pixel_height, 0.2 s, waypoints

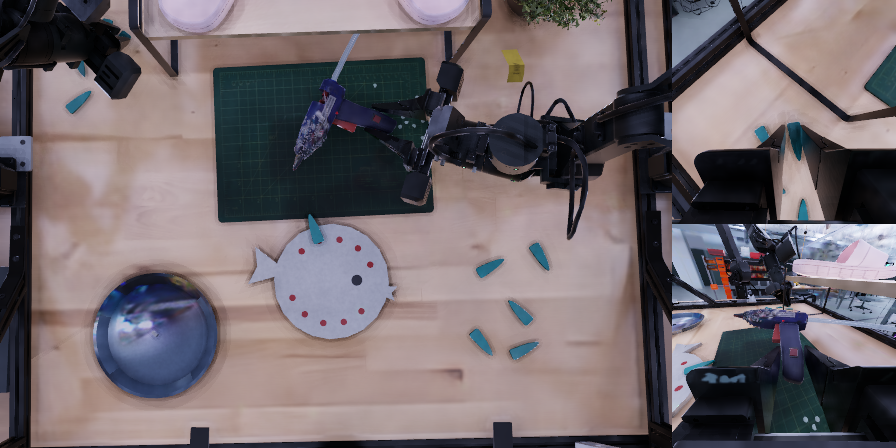R 50 768 178, -93 22 30, 30 -3 95, 26. L -298 808 303, 36 87 35, 70 0 -71, 14. Camera 844, 0 100 6, 100 0 0

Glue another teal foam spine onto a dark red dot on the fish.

R377121077500500500474 L115042048500505500493
